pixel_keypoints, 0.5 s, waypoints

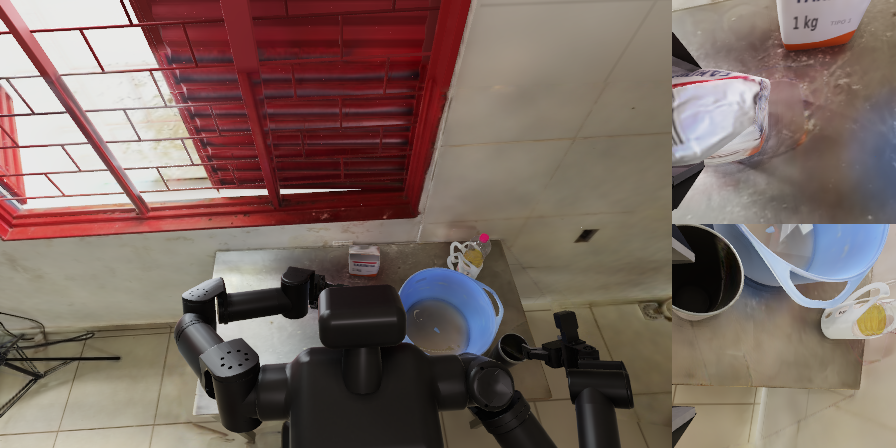R 597 350 1203, -12 -1 99, 98 -19 11, 107. L -57 239 1415, 16 28 95, -18 95 -25, 72. Camera 1392, -1 -56 -83

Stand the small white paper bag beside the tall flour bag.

R715709477670695479707680478 L493587506497604510500583502
